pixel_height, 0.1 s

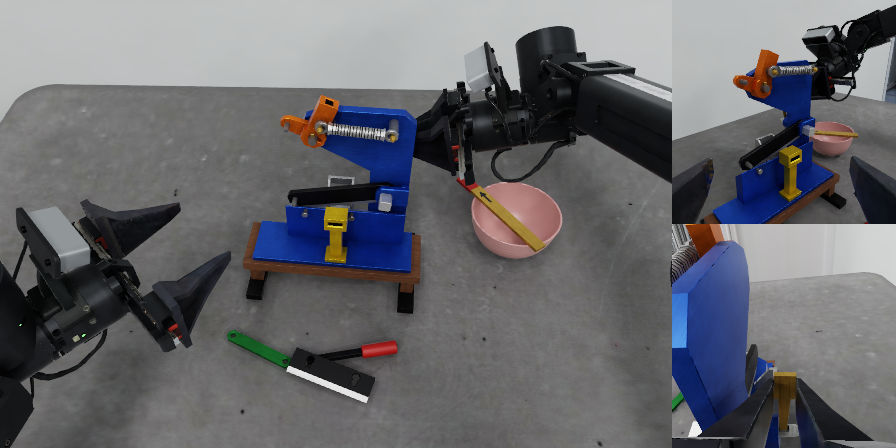R 70 436 526, -96 28 9, 11 9 99, 12. L -131 407 354, 74 -1 67, 67 -1 -74, 80. Camera 618, 0 74 67, 100 0 0

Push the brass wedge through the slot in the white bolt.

R395142183500500500488 L194237211500500500501
